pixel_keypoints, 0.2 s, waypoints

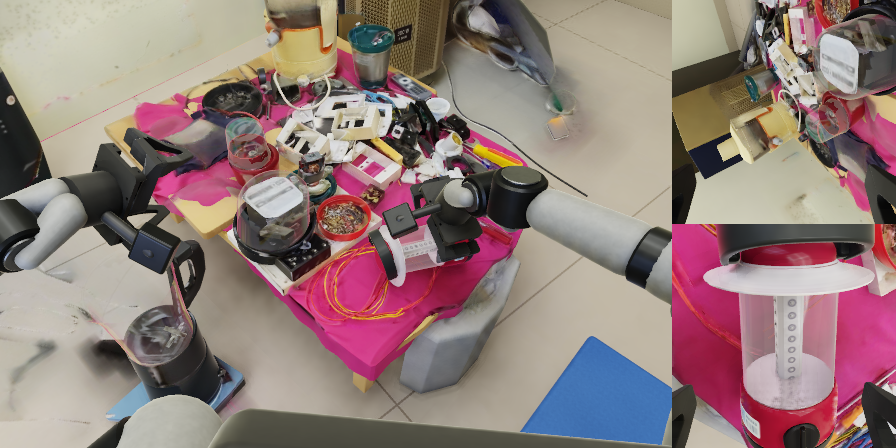R 160 17 869, -17 45 88, -31 -87 38, 89. L -206 -50 649, 53 -22 82, -47 73 50, 89. Camera 794, 1 -65 -76

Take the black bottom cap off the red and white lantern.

R615473529601561530578481524 L249465499325487498353387498
